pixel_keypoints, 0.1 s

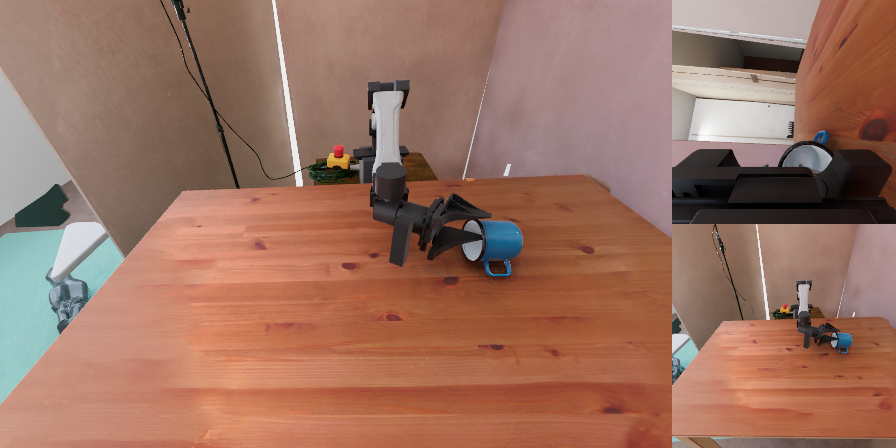R 275 2 539, 84 30 -45, 0 83 56, 46. Camera 419, -6 -80 -59

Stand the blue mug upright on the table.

R584477500649484502640523497
